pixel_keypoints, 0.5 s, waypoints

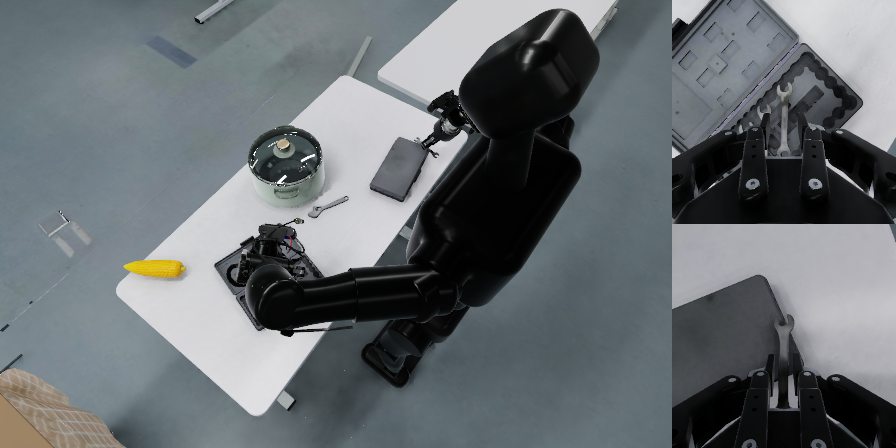R 315 -276 1369, -24 19 95, 78 -55 31, 20. L -145 139 1109, 5 25 97, 99 12 -8, 32. Camera 1113, -1 -50 -86

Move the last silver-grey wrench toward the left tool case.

R588403452567433449568427447 L441565500459575500439572500
